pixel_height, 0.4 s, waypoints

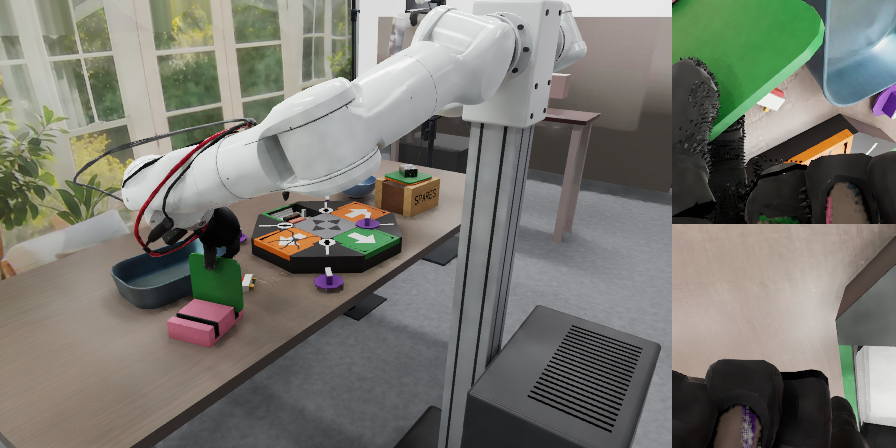R -83 470 1409, 21 97 -8, 98 -21 3, 87, tips -54 -97 195, -37 -212 200, 0 -131 118, 8 -123 102, 20 -127 101. L -220 434 848, -10 99 -8, 24 10 97, 4, tips -16 154 184, -6 152 174, -19 132 96, -3 134 89, 8 132 78. Camera 550, 0 38 92, 100 0 0

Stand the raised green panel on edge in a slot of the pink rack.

R308189080500500500501t501500500i501501500r500500500l500500500 L219271105500500500496t500500500i500500500
